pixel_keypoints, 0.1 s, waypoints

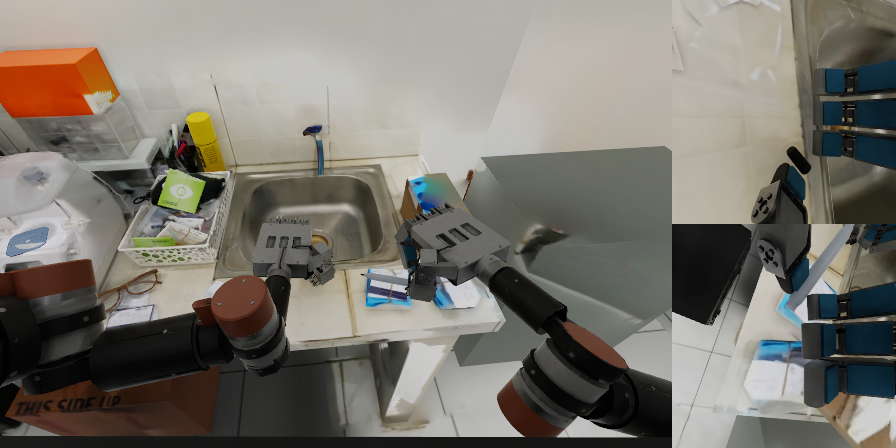R 150 108 609, 3 75 66, -16 66 -74, 0, tips -99 -72 132, -85 -90 120, -50 -86 89, -25 -101 83. L -63 108 729, -1 72 70, -51 -60 61, 22, tips -101 70 133, -91 102 127, -65 117 125, -37 129 118. Base. Head 0 46. Camera 605, 0 -70 -72

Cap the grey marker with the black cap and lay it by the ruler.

R588517498578579500578591500t499500500i500500500m500500500r500500500 L470515500467559502478581496t501500500i501499499m501499499r501499499 B500500500 E500499
